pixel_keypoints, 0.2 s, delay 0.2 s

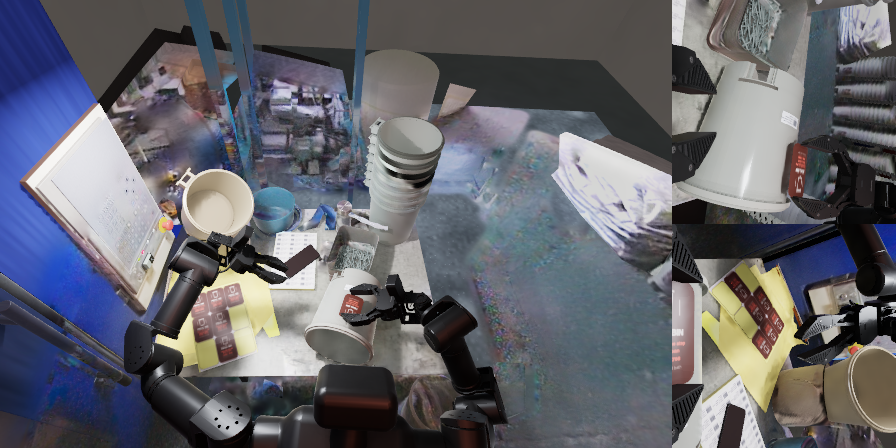R 29 256 1082, -88 9 46, 31 -63 71, 91. L -176 167 1125, 80 41 44, 4 69 -72, 36. Camera 1256, 2 -64 -77

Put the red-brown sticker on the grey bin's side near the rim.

R538621509499640511508603505 L415555500447587497448563503
